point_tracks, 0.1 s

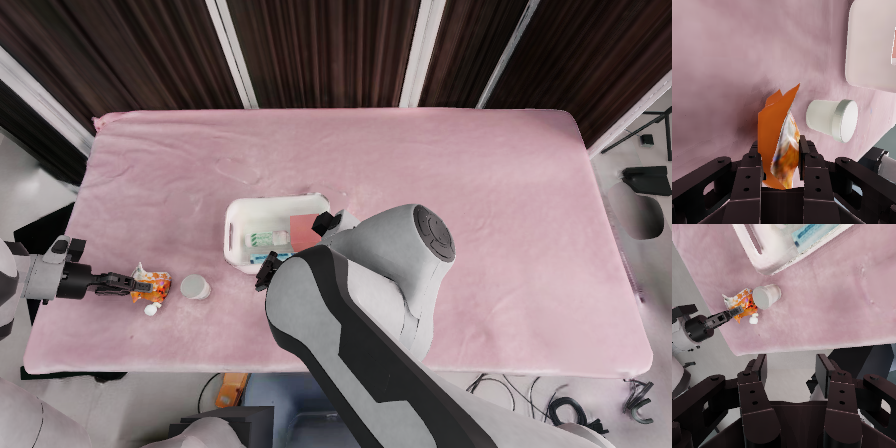R -103 115 607, -63 33 70, 72 59 38, 42. L -453 151 834, 77 23 59, 63 -33 -70, 23. Camera 862, -3 -39 -92
0: (317.8, 275.9, 0.523)
1: (260.8, 282.0, 0.595)
2: (289.5, 301.0, 0.619)
10: (80.3, 281.6, 0.763)
11: (144.2, 286.8, 0.819)
12: (139.5, 290.5, 0.849)

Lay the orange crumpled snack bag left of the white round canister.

0: (317.7, 275.9, 0.523)
1: (260.8, 282.1, 0.595)
2: (289.4, 301.1, 0.618)
10: (80.5, 281.6, 0.765)
11: (143.0, 287.7, 0.829)
12: (140.8, 289.4, 0.843)
